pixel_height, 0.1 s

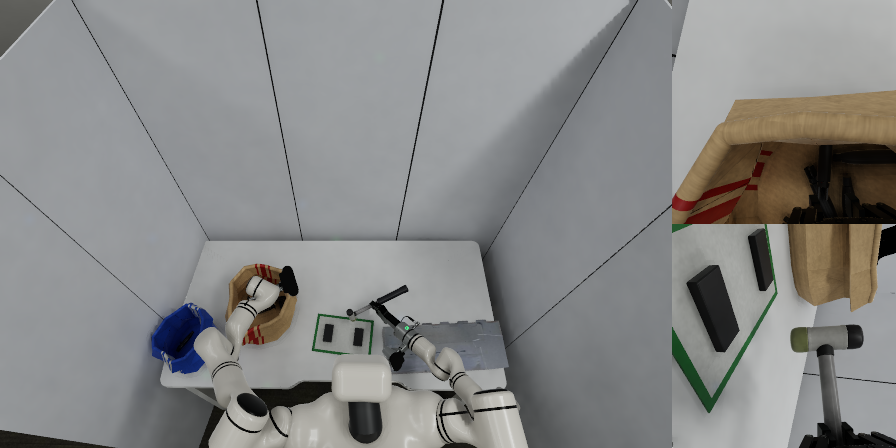R 96 1354 526, -59 35 72, -29 -93 22, 13. L -274 1374 566, -10 94 33, 31 34 -89, 26. Camera 1459, -2 84 54, 100 3 0

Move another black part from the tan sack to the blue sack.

R373305105500500500487 L268299083506471489499
